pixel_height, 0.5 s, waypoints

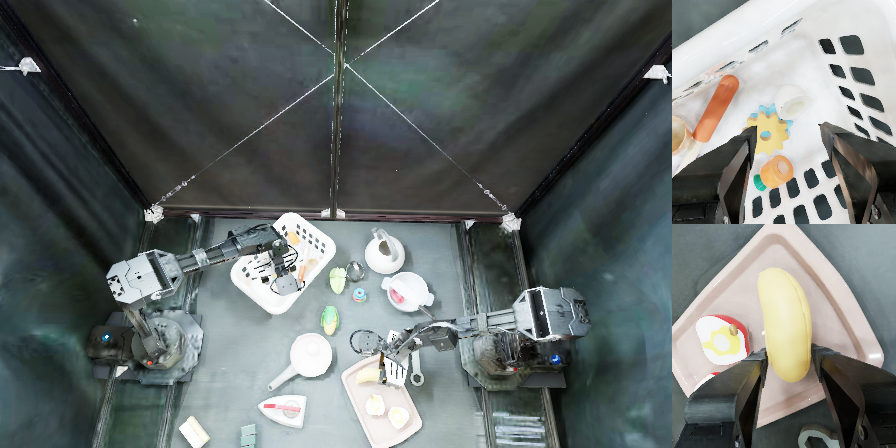R 155 1207 146, -35 89 -30, 15 37 92, 31. L -138 1162 406, -3 99 -17, -90 -10 -42, 48. Camera 1247, 2 89 45, 100 -3 0

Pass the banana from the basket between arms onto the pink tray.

R381376031500500498493 L276281076497500502501
